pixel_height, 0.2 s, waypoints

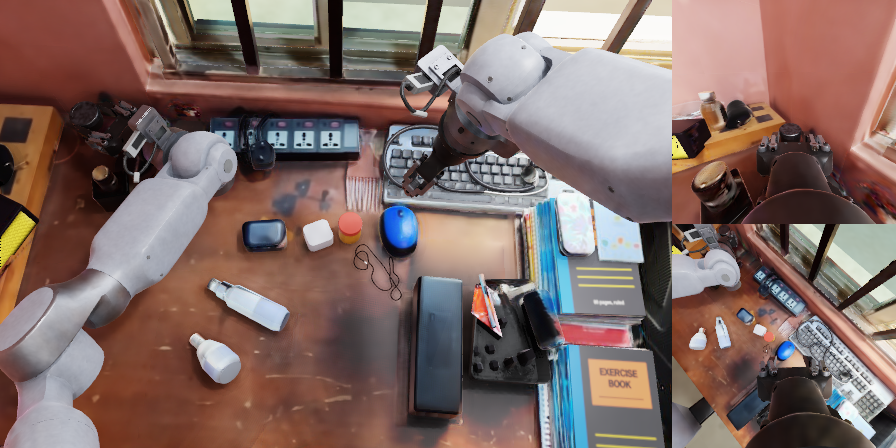R 127 785 402, -15 98 15, 71 0 70, 63. L -446 921 596, -81 31 50, 52 -1 85, 51. Camera 989, 0 92 39, 100 0 0

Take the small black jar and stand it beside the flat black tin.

R422179203500500499502 L087119062500499501486
